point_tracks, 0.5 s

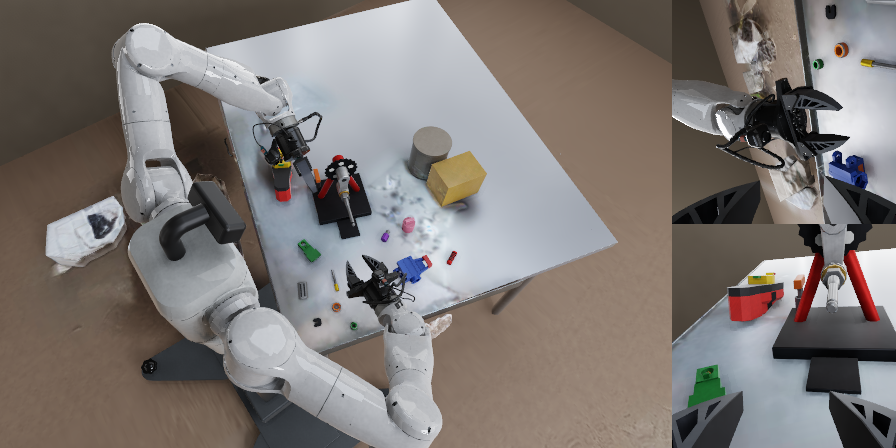R 61 112 1218, -44 -63 63, 90 -33 30, 47. L -58 -93 1136, 43 90 5, -3 -3 100, 42. Camera 1199, 0 -51 -86
0: (379.5, 296.2, 1.142)
1: (347.1, 268.7, 1.208)
2: (368.2, 260.2, 1.228)
10: (293.4, 146.1, 1.131)
11: (313.7, 188.7, 1.167)
12: (313.3, 187.6, 1.105)

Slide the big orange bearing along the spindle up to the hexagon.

0: (381.4, 297.9, 1.127)
1: (345.4, 279.3, 1.203)
2: (365.2, 266.8, 1.224)
10: (293.5, 146.1, 1.130)
11: (313.8, 188.8, 1.167)
12: (313.4, 187.6, 1.104)
